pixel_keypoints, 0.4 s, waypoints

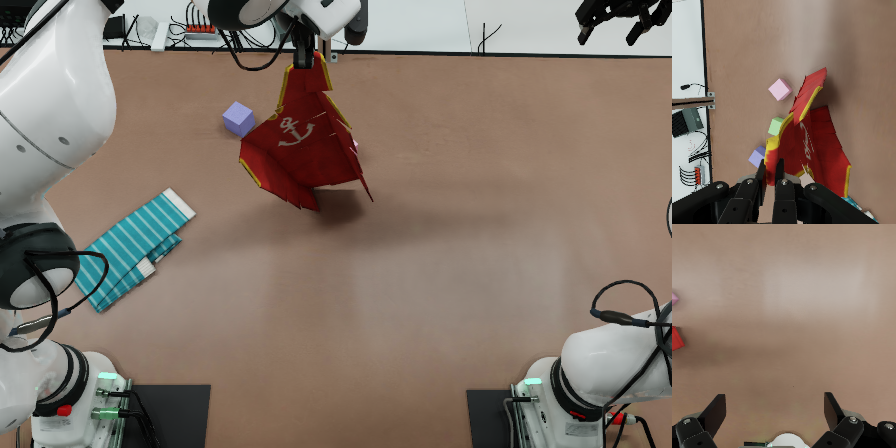R 489 -329 886, -6 51 86, 100 -1 7, 89. L -48 -282 807, 1 17 99, -2 99 -17, 12. Camera 1145, 2 -44 -90

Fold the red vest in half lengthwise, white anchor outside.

L469244516472307515473290512
